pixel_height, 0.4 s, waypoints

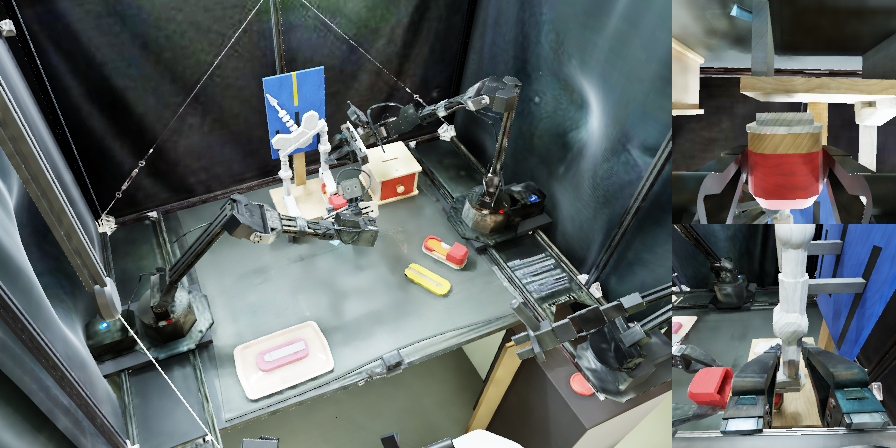R -33 934 1137, -92 20 -34, -35 0 94, 20. L 4 1020 1035, -34 33 88, -93 2 -37, 49. Camera 1153, 0 73 68, 100 0 0

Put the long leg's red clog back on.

R326157219500500500480 L338207117499501503481
